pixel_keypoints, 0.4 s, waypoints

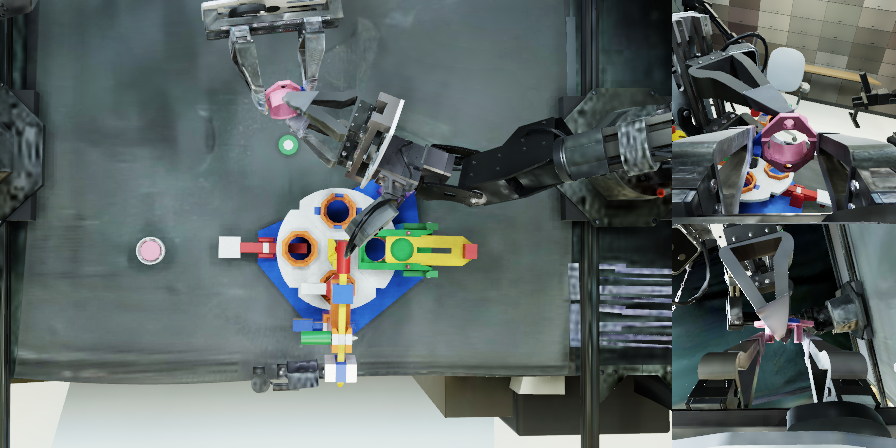R -47 -123 625, -94 -33 -5, -16 31 94, 37. L -56 -143 629, 16 99 -1, -96 15 -22, 43. Camera 852, 6 -3 -100

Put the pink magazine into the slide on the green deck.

R559386502458325530456339475 L433147500414310497485298502
